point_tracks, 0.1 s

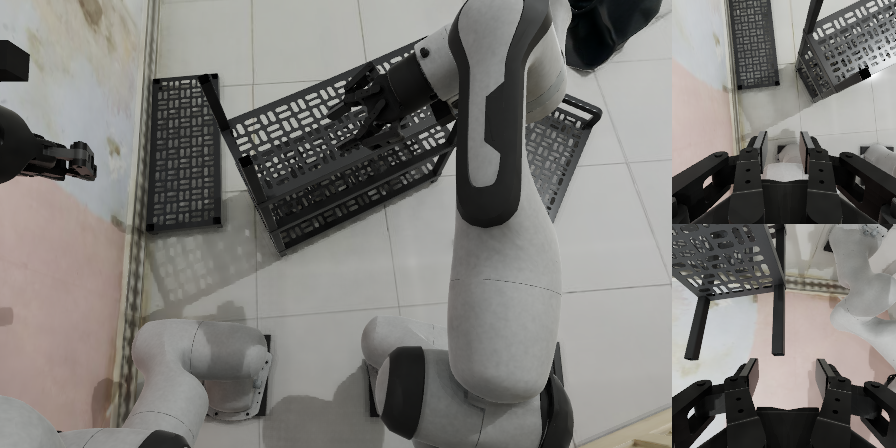R 9 -153 665, -80 39 46, 25 91 -33, 50. L -318 -64 495, -1 7 100, 100 0 1, 30. Camera 1190, 1 -35 -94
0: (407.3, 87.4, 0.610)
1: (335.9, 110.2, 0.677)
2: (347.3, 146.8, 0.653)
10: (-16.6, 143.0, 0.375)
11: (89.2, 169.9, 0.495)
12: (47.0, 169.7, 0.494)

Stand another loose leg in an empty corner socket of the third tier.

0: (410.1, 87.2, 0.615)
1: (339.6, 109.7, 0.683)
2: (350.0, 145.5, 0.659)
10: (-16.6, 143.2, 0.375)
11: (89.1, 170.1, 0.495)
12: (47.1, 169.8, 0.495)
